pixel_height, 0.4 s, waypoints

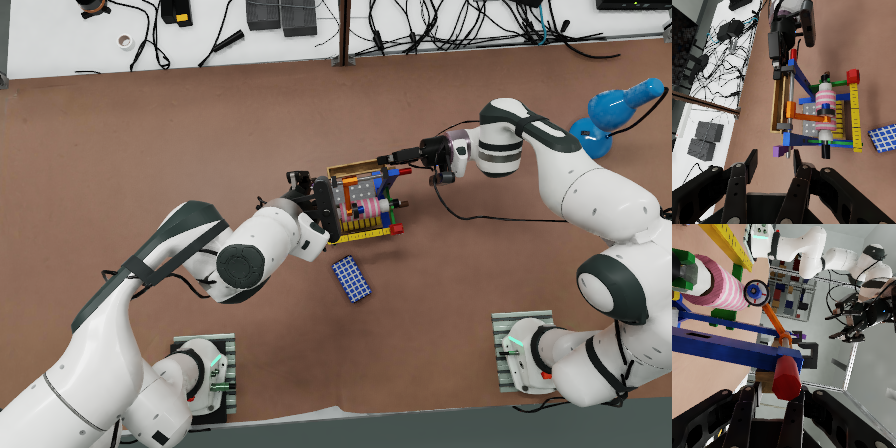R 117 923 298, -98 0 -18, 4 -98 -19, 33. L -50 803 189, 26 82 51, 20 47 -86, 48. Camera 1203, 0 99 14, 100 0 0

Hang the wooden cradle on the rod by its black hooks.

R380161267501499500467 L314192400500500500501
